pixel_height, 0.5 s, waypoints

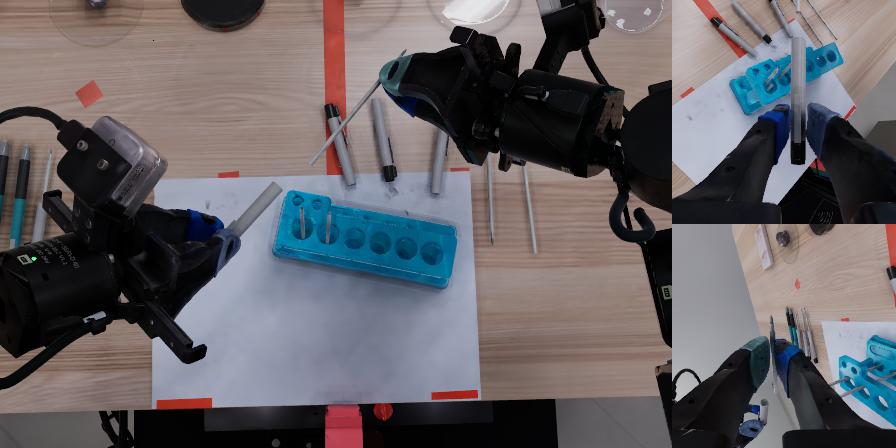R 41 518 173, -80 46 38, 40 89 -23, 2. L -74 513 60, 69 65 32, 67 -42 -61, 9. Camera 698, 0 99 13, 100 0 0

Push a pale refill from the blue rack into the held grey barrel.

R376084181492504504498 L224236185500500500491
